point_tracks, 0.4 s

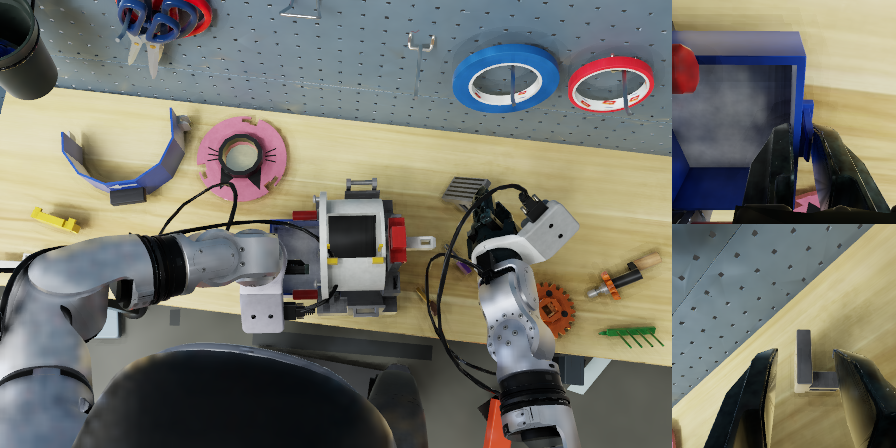R 197 -29 764, 8 -71 70, 68 56 48, 31. L -89 46 794, -1 6 100, -100 1 -1, 11. Camera 811, 0 -23 -97
0: (501.2, 273.2, 0.680)
1: (479.5, 189.2, 0.752)
2: (502.1, 212.4, 0.777)
10: (257.9, 258.7, 0.675)
11: (257.2, 258.7, 0.794)
12: (280.3, 258.4, 0.795)

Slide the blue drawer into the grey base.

0: (501.1, 273.1, 0.680)
1: (479.5, 189.1, 0.752)
2: (502.1, 212.3, 0.776)
10: (267.4, 258.8, 0.675)
11: (269.7, 259.0, 0.795)
12: (284.9, 258.8, 0.795)
